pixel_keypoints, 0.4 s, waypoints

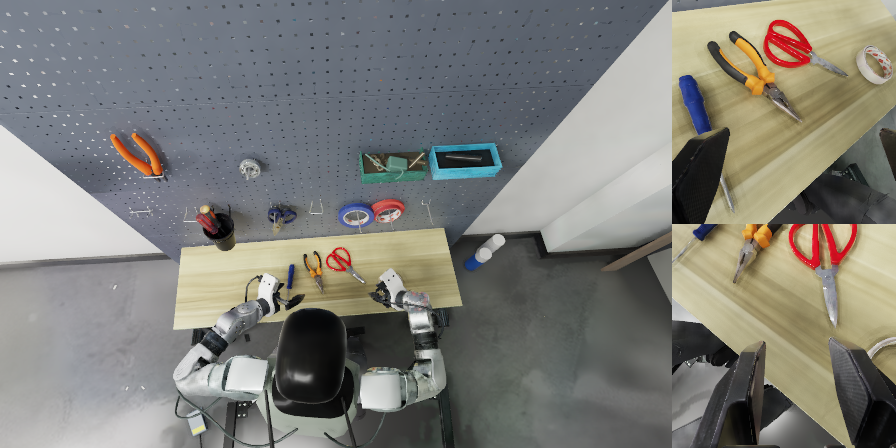R 119 205 1062, -61 -9 79, 71 -51 49, 33. L -132 200 1046, 62 -24 75, 78 27 -56, 82. Camera 1183, 2 -39 -92

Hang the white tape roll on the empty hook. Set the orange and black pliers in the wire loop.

R564608520541603542552594529 L455600520487582554457583528
